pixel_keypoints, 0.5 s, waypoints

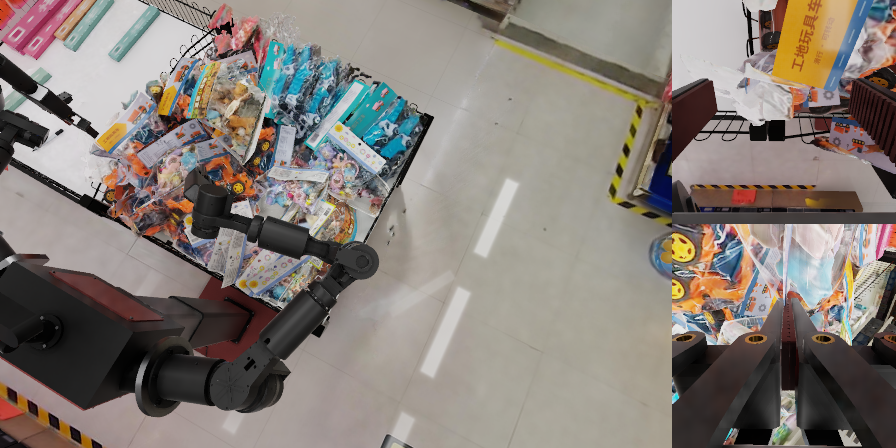R -395 -159 1077, -32 -48 82, -54 -62 -57, 0. L -802 -301 1168, -2 25 97, 89 45 -10, 86. Camera 1485, -1 -24 -97

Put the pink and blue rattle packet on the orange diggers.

R382452606369421568366416564 L222328499
